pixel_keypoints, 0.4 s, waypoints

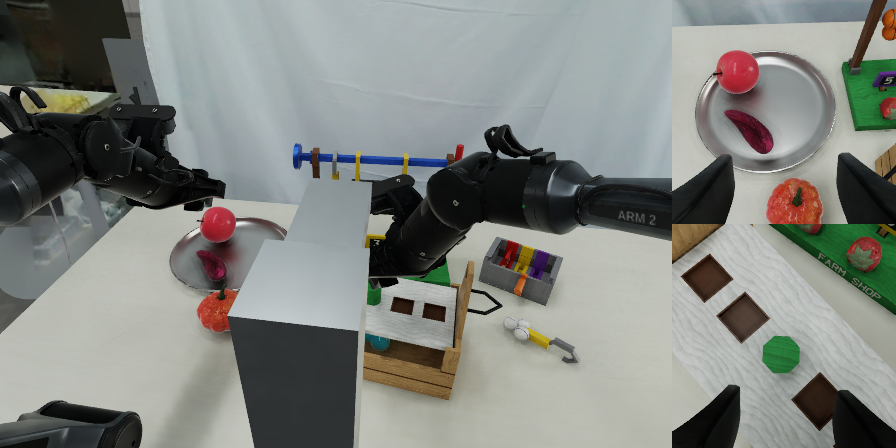R 76 69 584, -23 47 85, 88 -27 39, 47. L -214 -41 597, 11 15 98, 99 9 -13, 55. Camera 566, 0 -83 -56

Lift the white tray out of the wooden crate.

R566551611516610593555587592 L303425500378461499326455500
